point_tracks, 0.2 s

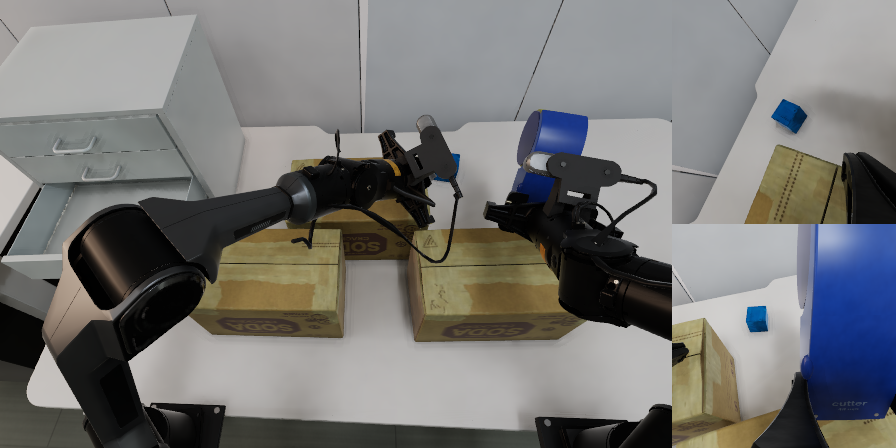R 288 -26 537, 23 -34 91, 96 22 -16, 58. L 153 -80 623, 64 -13 75, 38 91 -16, 0. Camera 705, -8 -53 -84
0: (562.9, 236.8, 0.428)
1: (507.8, 200.3, 0.543)
2: (564.4, 211.7, 0.531)
10: (389.1, 179.2, 0.533)
11: (430.0, 181.6, 0.622)
12: (425.1, 170.9, 0.625)

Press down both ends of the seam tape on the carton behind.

0: (563.8, 235.9, 0.428)
1: (525.1, 202.3, 0.540)
2: (552.6, 207.6, 0.533)
10: (394.6, 161.2, 0.538)
11: (431.4, 177.2, 0.630)
12: (424.1, 169.1, 0.639)
